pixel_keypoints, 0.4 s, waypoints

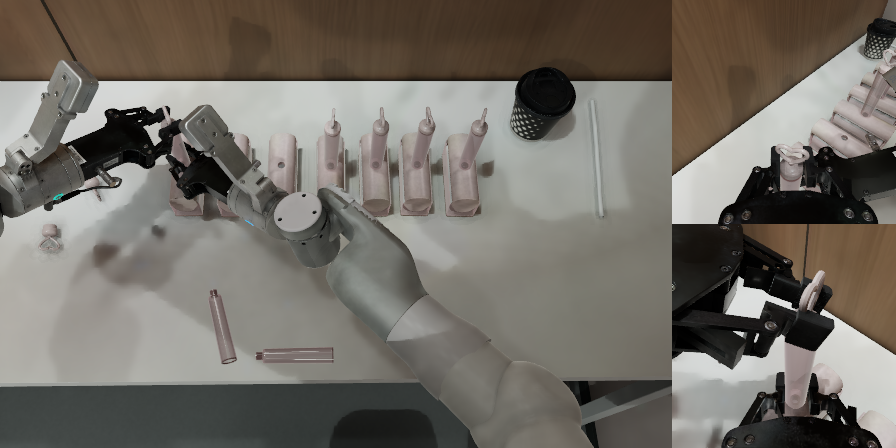R -219 -96 905, -73 -41 55, 64 -70 32, 20. L -222 -133 827, 67 -46 59, 70 66 -28, 21. Camera 872, 2 -42 -91

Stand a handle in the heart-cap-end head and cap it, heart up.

R401448500343407504352393497 L248418516334360505325346499
